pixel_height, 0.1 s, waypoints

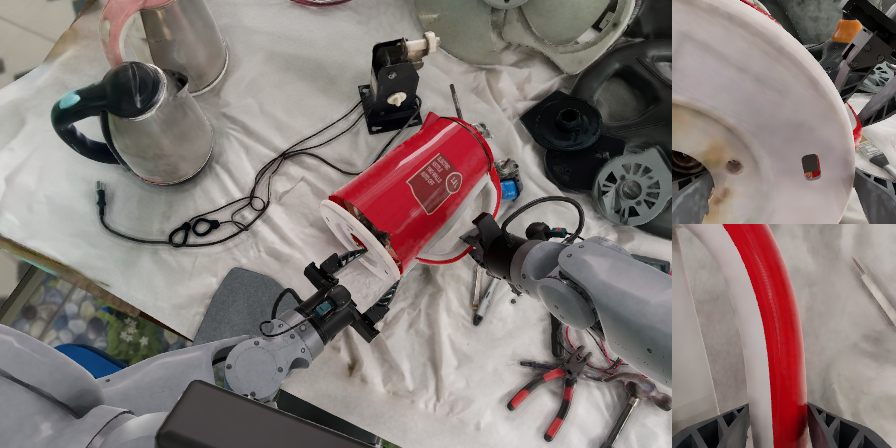R 214 848 246, -36 83 43, 54 56 -63, 24. L 67 811 197, 70 26 66, 69 0 -72, 64. Camera 942, 0 95 31, 100 0 0

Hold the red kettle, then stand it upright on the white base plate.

R467245093500500500476 L382267132499500500459
